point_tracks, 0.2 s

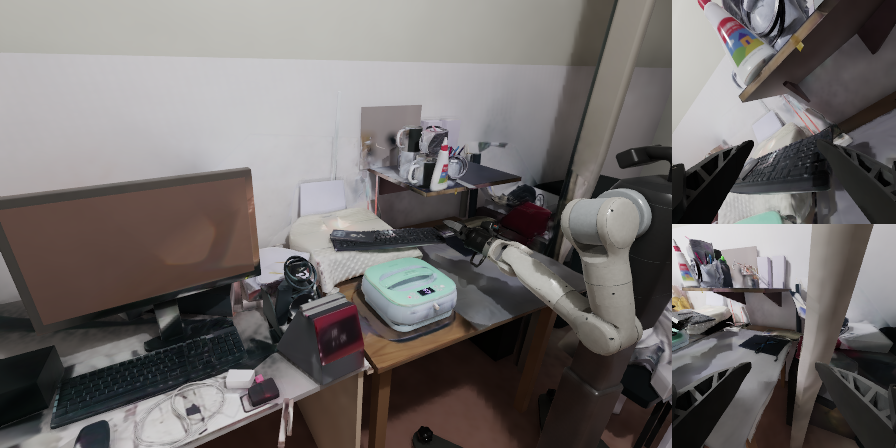R 1104 -33 1307, -65 -4 76, 74 -27 62, 82. L 423 11 1280, -62 -42 66, 56 35 75, 81. Camera 744, 0 -92 -40
0: (668.8, 216.1, 1.217)
1: (622.3, 218.8, 1.276)
2: (628.0, 211.9, 1.339)
10: (477.7, 241.6, 1.201)
11: (453.1, 231.6, 1.318)
12: (444.7, 222.2, 1.242)

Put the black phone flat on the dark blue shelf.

10: (463.6, 239.5, 1.189)
11: (440.9, 228.0, 1.306)
12: (428.2, 224.2, 1.232)
